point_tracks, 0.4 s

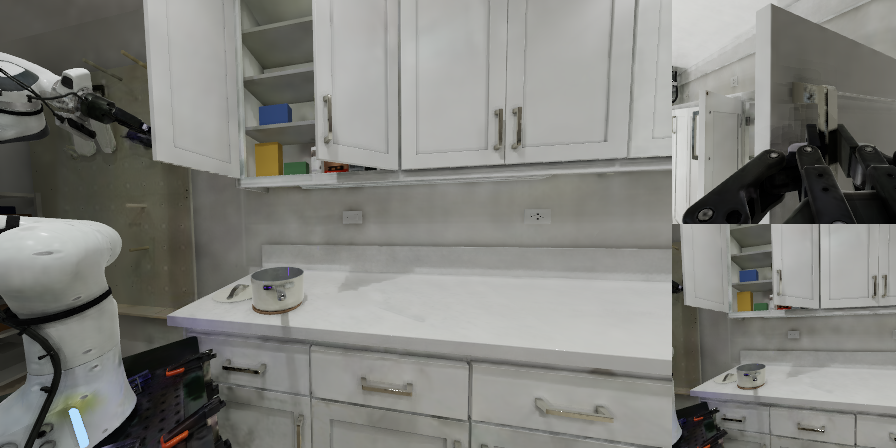R -602 -302 705, 83 34 44, -45 -4 89, 13. Camera 350, -2 -100 -5
0: (108.3, 112.7, 0.652)
1: (153.7, 131.4, 0.690)
2: (156.8, 134.9, 0.719)

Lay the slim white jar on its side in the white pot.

0: (107.2, 110.2, 0.650)
1: (151.3, 128.9, 0.678)
2: (156.5, 135.0, 0.729)
